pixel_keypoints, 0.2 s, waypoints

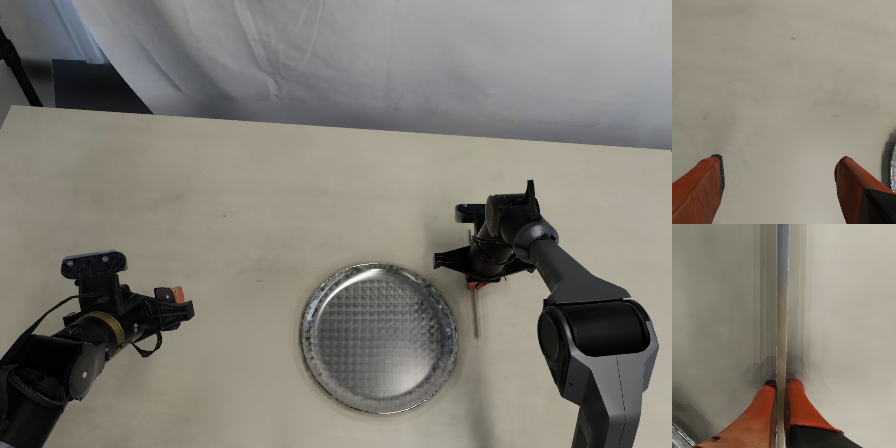R 241 98 975, -3 51 86, 100 4 1, 4. L -252 102 765, 11 -17 98, 98 -12 -13, 61. Camera 911, 3 -50 -87

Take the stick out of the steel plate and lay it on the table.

R653540509623588507647590507 L300626531367607526327612527
